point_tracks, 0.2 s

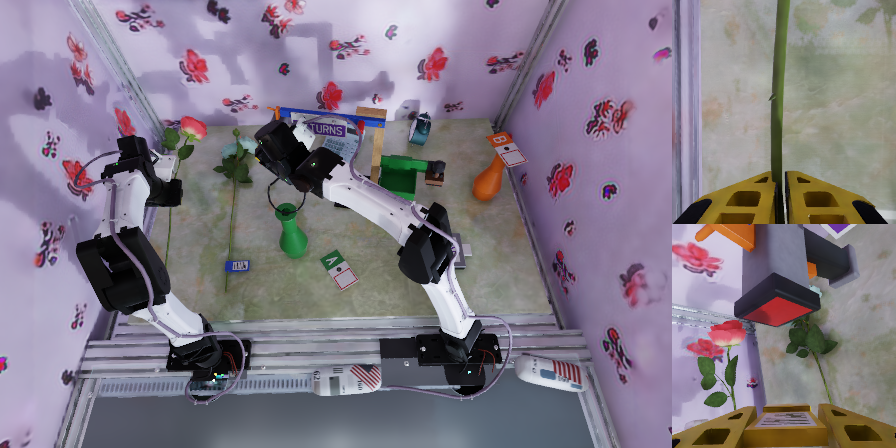R -155 -168 879, -42 -35 84, 66 51 55, 29. L -434 -68 973, -6 13 99, 100 1 6, 4. Camera 942, -2 -51 -86
0: (287.2, 164.6, 0.778)
1: (263.5, 147.5, 0.865)
2: (279.2, 160.1, 0.892)
10: (152.9, 188.4, 0.854)
11: (177.0, 198.6, 0.973)
12: (167.8, 198.5, 0.972)

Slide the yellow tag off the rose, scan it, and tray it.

0: (285.5, 161.0, 0.792)
1: (264.0, 145.5, 0.881)
2: (276.0, 154.9, 0.902)
10: (146.1, 189.7, 0.881)
11: (173.1, 201.6, 0.999)
12: (165.9, 201.4, 1.000)
